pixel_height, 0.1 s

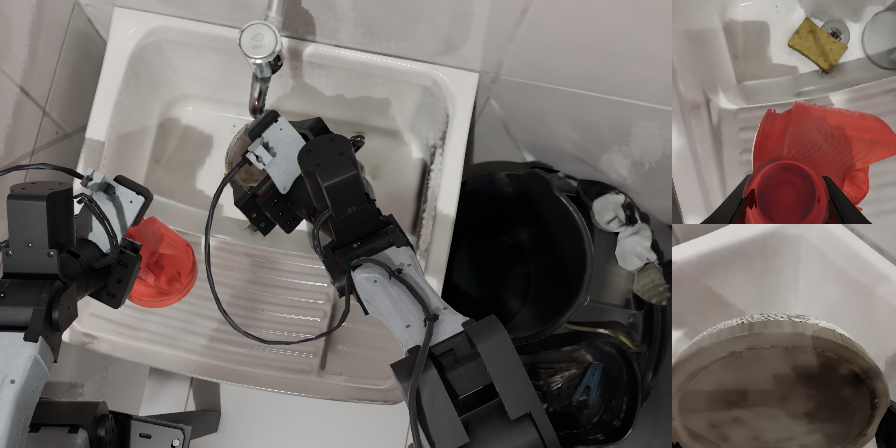R -86 1019 276, -59 57 57, 68 -2 73, 92. L -247 997 169, 19 90 40, 89 2 -45, 32. Camera 1073, 0 98 19, 100 0 0

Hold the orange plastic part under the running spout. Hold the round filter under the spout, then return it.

R270166031495503499493 L122254062495498500493
